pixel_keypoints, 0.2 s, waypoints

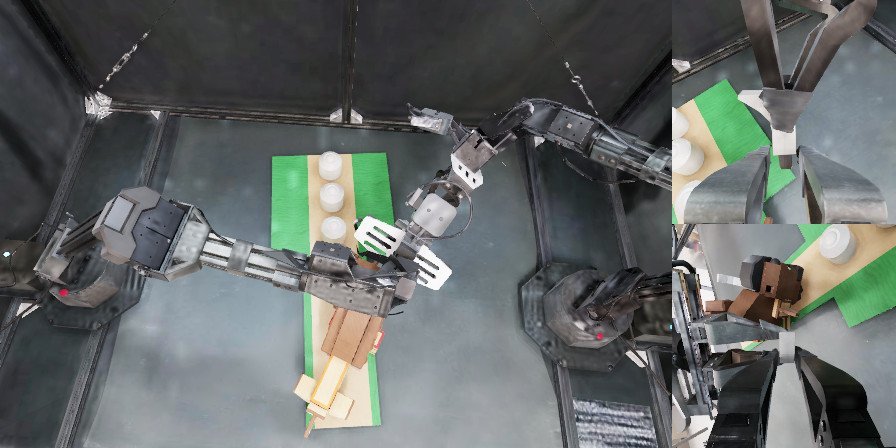R 146 -19 756, -63 62 46, 32 -34 89, 12. L 129 10 766, 32 -37 87, 84 54 -7, 18. Camera 867, 1 -44 -90

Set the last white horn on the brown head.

R642410500586487507588481493 L561555496589521496562496497
